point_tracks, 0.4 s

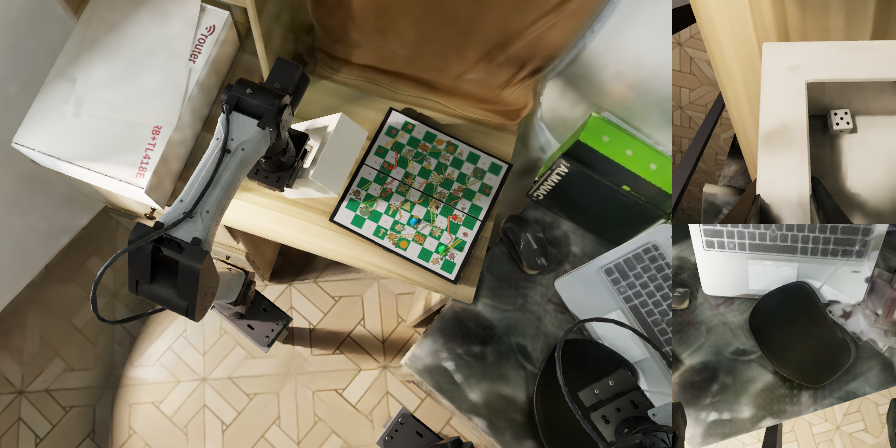R 393 250 775, 40 -4 91, 55 81 -21, 98. L -78 -78 1003, 14 33 93, 41 -88 24, 22. Camera 1170, 0 -25 -97
0: (642.3, 450.8, 0.666)
1: (606.7, 376.1, 0.788)
2: (665.8, 454.9, 0.763)
10: (272.7, 146.0, 0.891)
11: (295.1, 167.3, 1.008)
12: (284.5, 188.4, 0.998)

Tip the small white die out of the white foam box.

0: (642.2, 450.9, 0.666)
1: (606.7, 376.1, 0.788)
2: (665.8, 455.0, 0.763)
10: (260.4, 132.9, 0.926)
11: (299.1, 161.5, 1.028)
12: (295.5, 171.9, 1.023)
